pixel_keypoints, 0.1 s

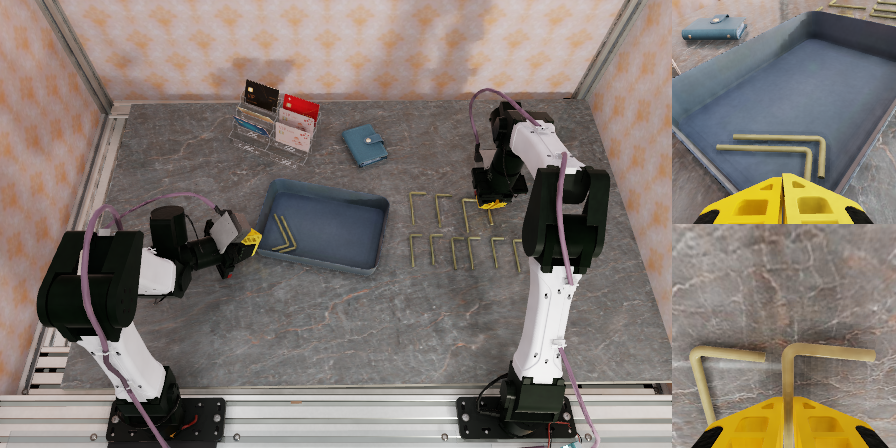R 329 -44 1095, 0 52 85, 100 -4 3, 4. L -162 29 1019, 80 -24 55, 49 78 -38, 0. Camera 952, 0 -50 -87

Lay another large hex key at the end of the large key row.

R666420508646468509654468509 L363555507421538511417528512
